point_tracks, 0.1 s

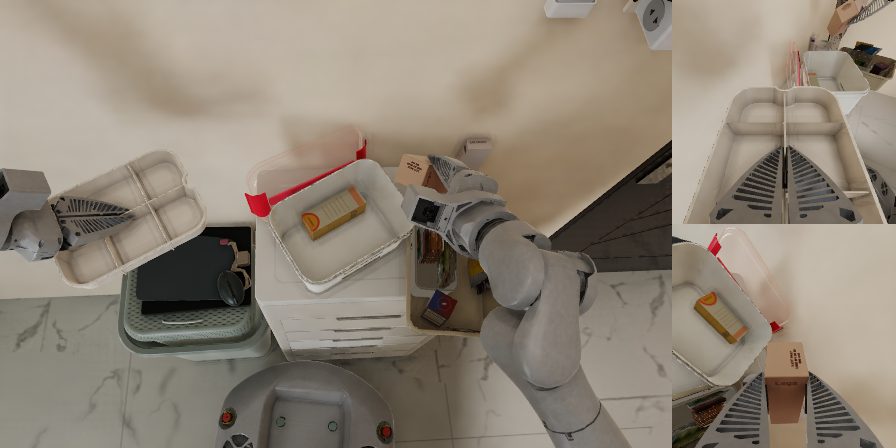R 154 -77 779, -15 -40 91, 27 -90 -35, 51. L -349 -11 782, 58 -6 81, 52 80 -31, 3. Base. Camera 931, 3 -38 -92
0: (457.3, 203.0, 0.670)
1: (422.1, 196.7, 0.791)
2: (436.8, 156.7, 0.767)
10: (46.9, 221.6, 0.684)
11: (127.5, 222.9, 0.779)
12: (122.3, 212.1, 0.785)
base: (0.000, 0.000, 0.000)

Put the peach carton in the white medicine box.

0: (434.1, 216.3, 0.669)
1: (405.8, 210.1, 0.790)
2: (409.6, 171.7, 0.767)
10: (46.9, 221.5, 0.684)
11: (127.2, 222.3, 0.779)
12: (122.6, 212.7, 0.785)
